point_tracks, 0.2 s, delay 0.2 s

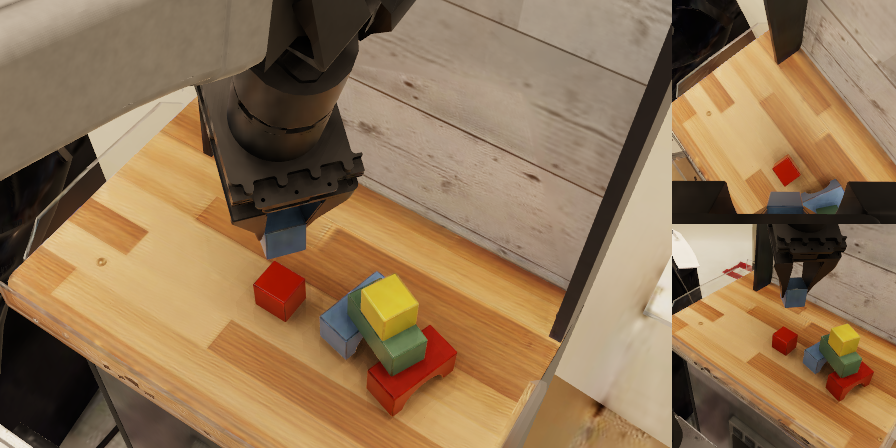R -38 -1 599, -17 23 96, 95 -24 23, 25. Camera 606, 0 -59 -81
0: (304.1, 170.5, 0.484)
1: (246.7, 230.8, 0.594)
2: (311.6, 214.8, 0.604)

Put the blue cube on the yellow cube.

0: (291.5, 186.4, 0.447)
1: (319.2, 234.7, 0.564)
2: (347.6, 247.1, 0.559)
